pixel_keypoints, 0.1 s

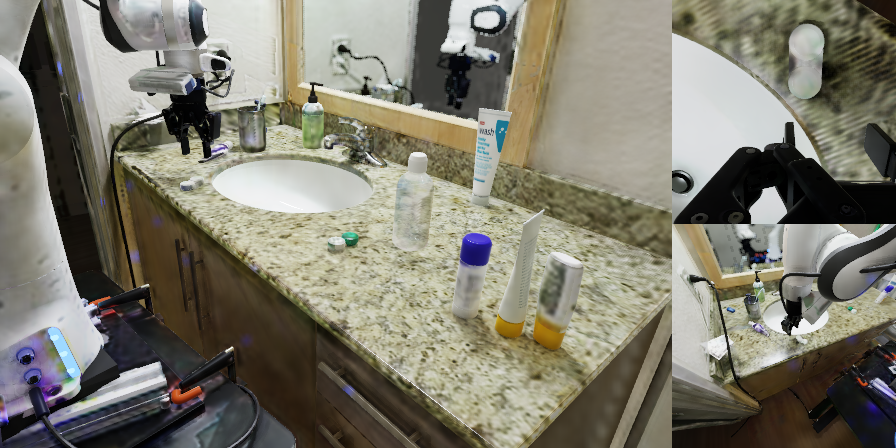R -316 -163 1047, 0 89 45, -93 -17 34, 55. Camera 377, 2 -90 -43

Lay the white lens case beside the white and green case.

R351310475373396475342389477
